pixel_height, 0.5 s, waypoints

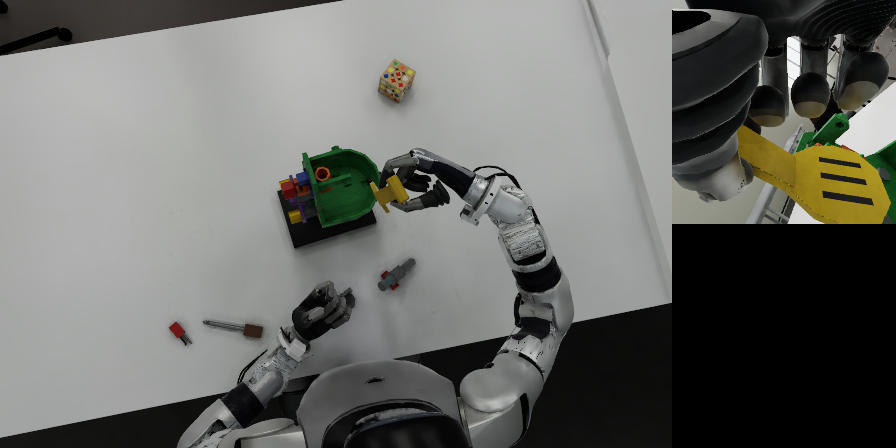R 74 579 186, -86 27 -44, 50 23 -83, 21, tips -8 -81 132, -9 -116 132, 2 -77 89, 16 -82 84, 33 -86 75. L -17 671 40, 16 -99 0, 59 10 80, 12, tips -3 83 131, -6 108 130, 3 80 84, 18 83 80, 32 84 73. Camera 864, 0 97 24, 100 0 0

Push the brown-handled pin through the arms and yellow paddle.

R357158234488528465483t500500500i500500500r500500500 L325304193500500500505t500501500i500499500r500500500
